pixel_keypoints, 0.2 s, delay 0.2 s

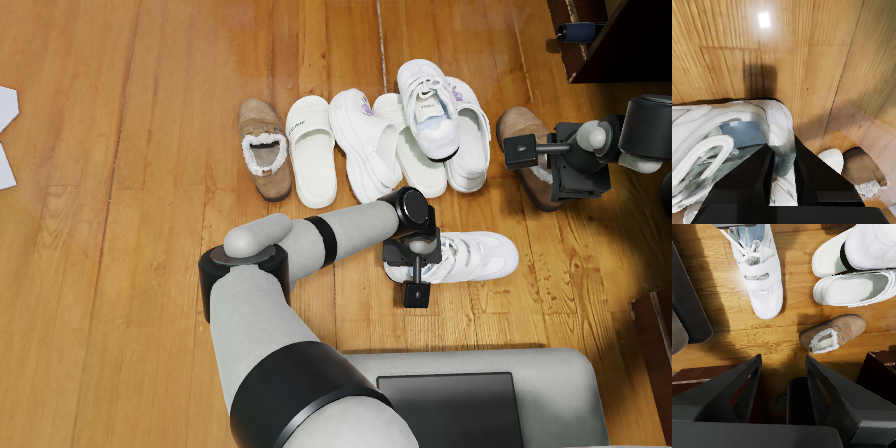R 341 -65 795, -2 33 94, 5 -94 33, 53. L 112 60 950, -20 31 93, -98 -6 -19, 19. Camera 977, 1 -39 -92

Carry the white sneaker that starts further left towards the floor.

R756382500720472499716403501 L581528512553554512563555508
